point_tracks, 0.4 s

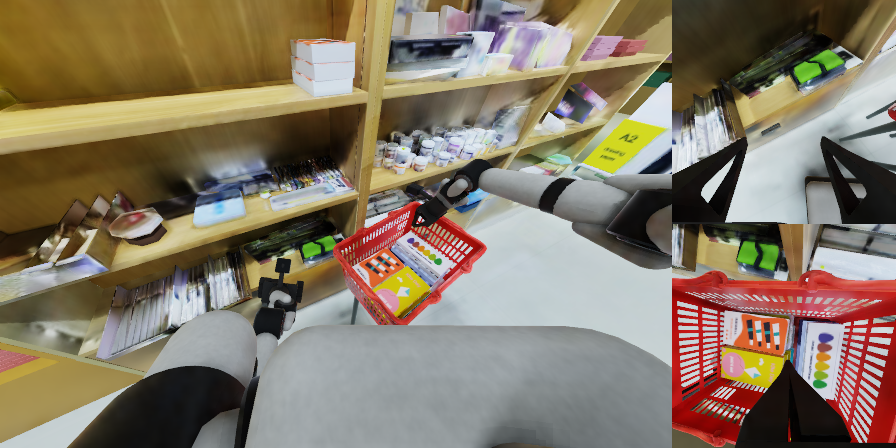R 276 2 693, -35 53 77, 75 -34 57, 0. L -182 203 688, -12 -9 99, 98 14 13, 89. Base. Camera 138, 0 -70 -72
0: (440.6, 203.7, 0.600)
1: (413.3, 225.6, 0.687)
2: (416.2, 223.6, 0.698)
10: (277.8, 298.4, 0.569)
11: (299.6, 284.0, 0.695)
12: (267.6, 280.8, 0.680)
base: (0.000, 0.000, 0.000)

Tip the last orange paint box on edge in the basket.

0: (435.6, 210.6, 0.624)
1: (409.6, 231.2, 0.709)
2: (412.5, 229.3, 0.721)
10: (277.8, 298.3, 0.569)
11: (299.6, 284.0, 0.695)
12: (267.6, 280.8, 0.681)
base: (0.000, 0.000, 0.001)
